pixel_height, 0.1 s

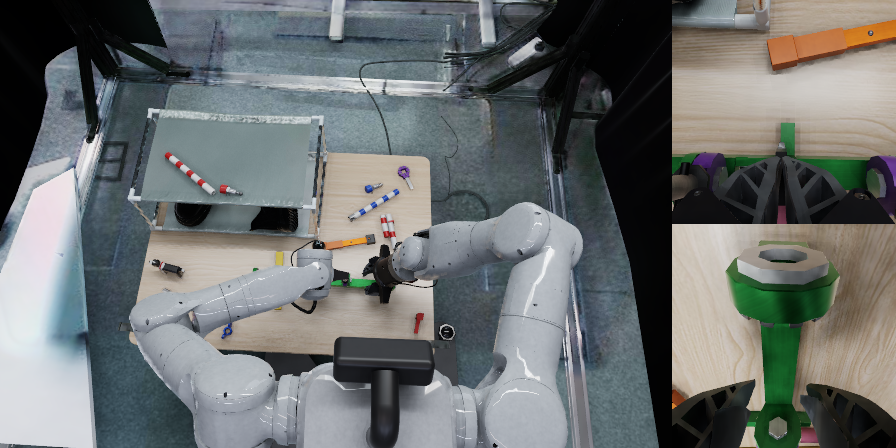R 73 1254 360, -47 88 2, -6 -1 -100, 36. L -43 1253 375, 2 96 27, 100 -1 -5, 0. Camera 1304, 0 92 38, 100 0 0

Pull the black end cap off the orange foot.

R370270066501495495501 L320276051500500500501
